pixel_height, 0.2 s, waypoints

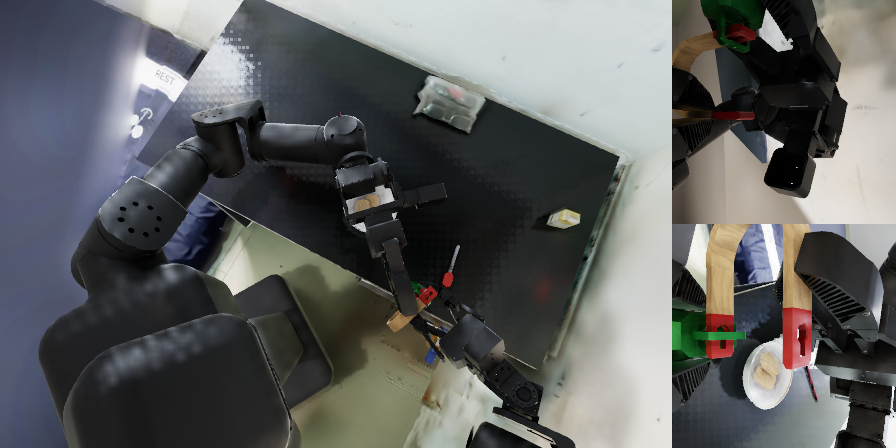R 156 684 7, -55 52 65, 75 -4 66, 40. L 118 583 -12, 29 -2 -96, -5 -100 0, 6. Camera 808, 0 98 21, 100 0 0

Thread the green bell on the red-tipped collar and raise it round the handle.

R416296124500500500460 L417298227500500500494
